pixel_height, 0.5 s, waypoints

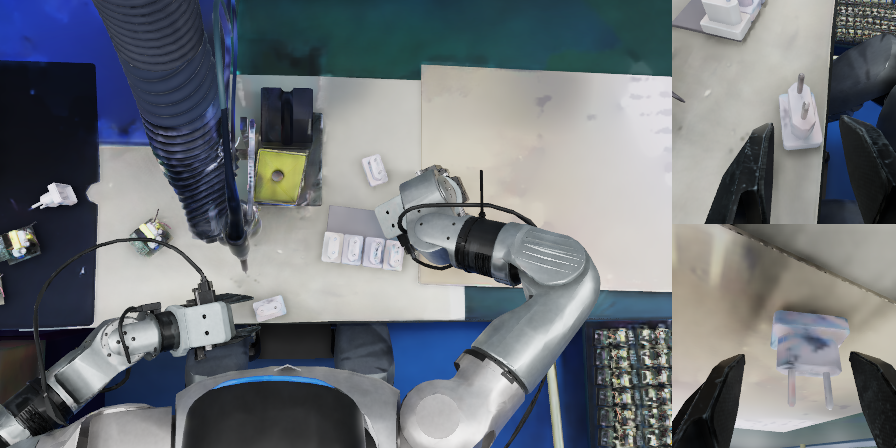R 232 828 127, 42 89 15, -38 2 93, 59. L -56 815 -39, 83 53 15, 19 -1 -98, 33. Camera 857, 8 99 10, 100 -8 0

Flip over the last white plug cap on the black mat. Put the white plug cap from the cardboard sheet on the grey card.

R453188056480433526501 L138256065494484523501
